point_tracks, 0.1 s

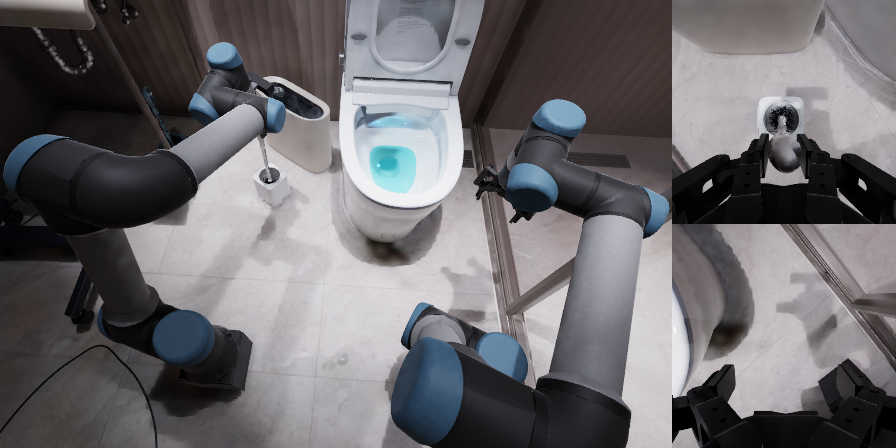R 384 -39 862, 1 49 87, 71 62 -35, 85. L -241 -293 1128, 10 38 92, 78 55 -32, 26. Camera 1195, 0 -50 -87
0: (517.9, 177.6, 0.758)
1: (477.8, 194.8, 0.881)
2: (515.5, 221.1, 0.844)
10: (246.3, 104.3, 1.018)
11: (264.2, 134.1, 1.121)
12: (253.9, 127.3, 1.135)

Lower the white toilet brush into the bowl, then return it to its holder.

0: (517.9, 177.6, 0.758)
1: (477.7, 194.9, 0.881)
2: (515.5, 221.1, 0.844)
10: (246.3, 104.3, 1.018)
11: (262.1, 132.7, 1.124)
12: (256.0, 128.7, 1.132)
